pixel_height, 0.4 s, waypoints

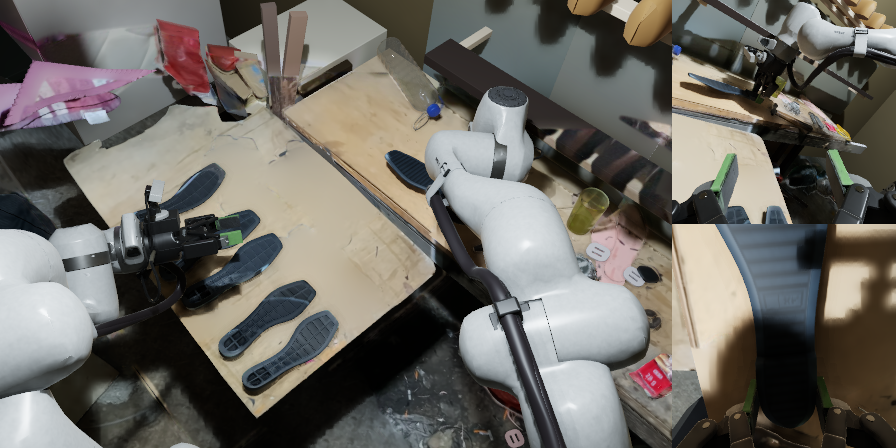R 298 1125 677, 0 100 -8, 72 6 69, 47. L -182 970 543, 97 4 23, 21 -62 -75, 74. Camera 1206, 0 87 49, 100 0 0

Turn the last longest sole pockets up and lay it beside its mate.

R475210123497501498460 L236224245499499494501
